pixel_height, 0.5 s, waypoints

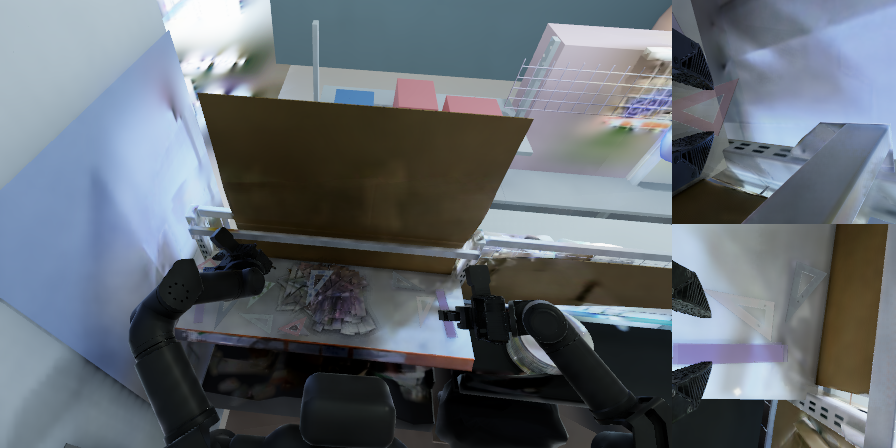R 365 925 466, -4 86 50, 100 0 8, 42. L -393 987 664, -75 57 32, 40 1 92, 41. Camera 1029, 2 76 65, 100 -3 0

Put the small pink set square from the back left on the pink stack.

R452313104500500500501 L240283071500567500489
